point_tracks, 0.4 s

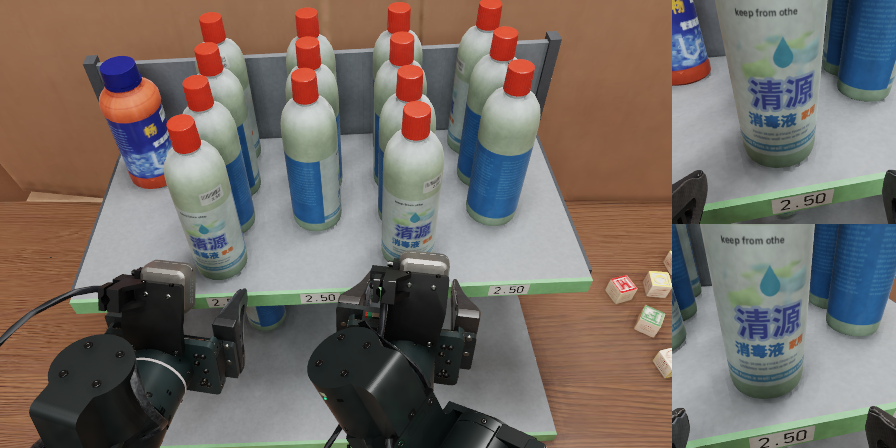R 75 66 585, 17 -60 78, 98 10 -15, 81. L -139 75 587, 18 -59 79, 98 10 -15, 81. Camera 793, -5 -67 -74
0: (399.6, 385.7, 0.491)
1: (360.7, 283.3, 0.592)
2: (460.4, 294.4, 0.578)
10: (147.4, 394.2, 0.493)
11: (246.6, 303.6, 0.580)
12: (153.0, 291.7, 0.595)

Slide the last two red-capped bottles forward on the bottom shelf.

0: (408.8, 448.6, 0.560)
1: (361.1, 349.6, 0.659)
2: (453.4, 352.2, 0.648)
10: (178.7, 460.0, 0.562)
11: (263.4, 367.6, 0.648)
12: (174.1, 356.5, 0.662)
